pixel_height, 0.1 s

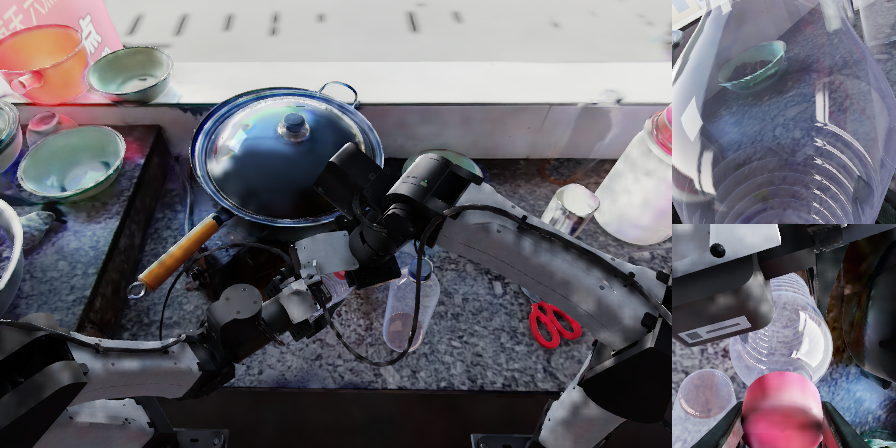R 11 550 339, -29 93 24, -31 -33 89, 36. L -27 650 360, 73 21 64, 56 36 -75, 69. Camera 791, -1 80 61, 100 1 0

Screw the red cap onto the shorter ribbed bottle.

R345267232480556515498 L327285145501501499489
